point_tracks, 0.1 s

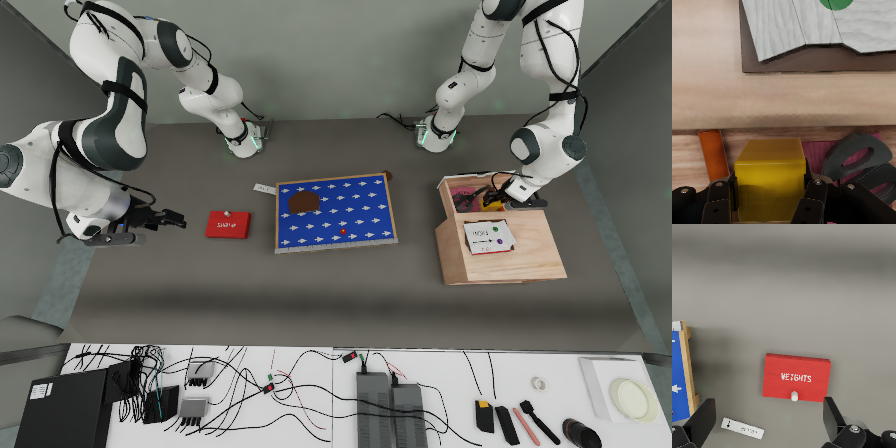R -507 8 695, 7 30 95, -100 8 5, 89. L 641 -84 929, 2 34 94, -100 3 0, 48. Camera 1054, -4 -33 -94
0: (135.8, 213.5, 0.581)
1: (188.6, 225.4, 0.692)
2: (154.7, 228.1, 0.698)
10: (512.5, 189.4, 0.816)
11: (483.3, 204.0, 0.929)
12: (499.9, 203.4, 0.928)

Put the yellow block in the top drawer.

10: (509.7, 191.6, 0.826)
11: (486.7, 205.1, 0.940)
12: (493.4, 204.8, 0.939)
